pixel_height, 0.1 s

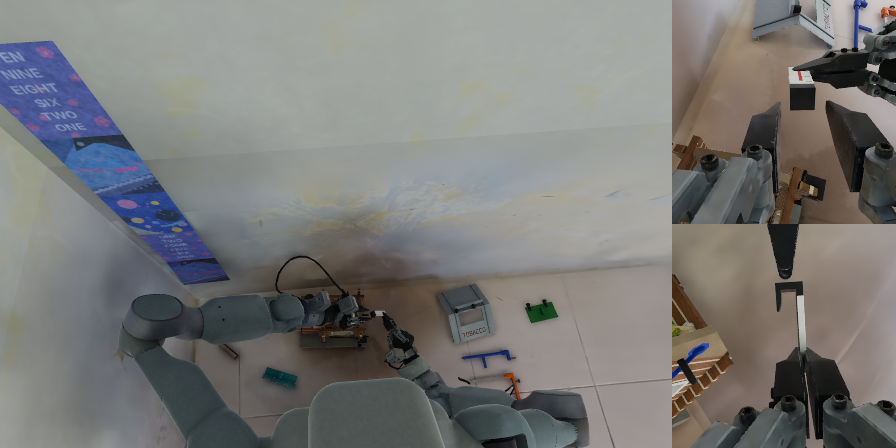R 140 1347 302, -49 -1 87, 55 -78 30, 3. L 87 1316 296, 77 62 13, 29 -17 -94, 27. Camera 1572, -1 91 41, 100 1 0

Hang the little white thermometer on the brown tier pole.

R384315224500500500497 L369314252500500500501
